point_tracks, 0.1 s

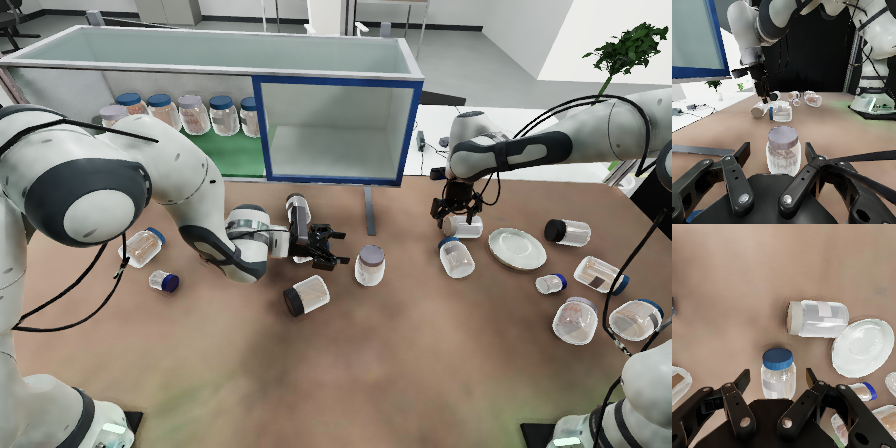R 375 6 1008, 10 82 56, 99 -14 4, 88. L 31 69 905, 96 11 27, 11 72 -69, 87. Camera 822, 3 -71 -71
0: (458.4, 192.6, 0.941)
1: (437.4, 228.3, 1.006)
2: (470.5, 223.4, 1.010)
10: (305.5, 244.3, 0.873)
11: (349.5, 263.3, 0.869)
12: (344.4, 234.3, 0.942)

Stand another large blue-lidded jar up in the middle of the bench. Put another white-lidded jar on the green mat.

0: (456.8, 193.6, 0.950)
1: (435.7, 229.2, 1.011)
2: (468.6, 225.2, 1.015)
10: (306.8, 246.3, 0.881)
11: (349.8, 266.6, 0.874)
12: (345.6, 237.8, 0.950)
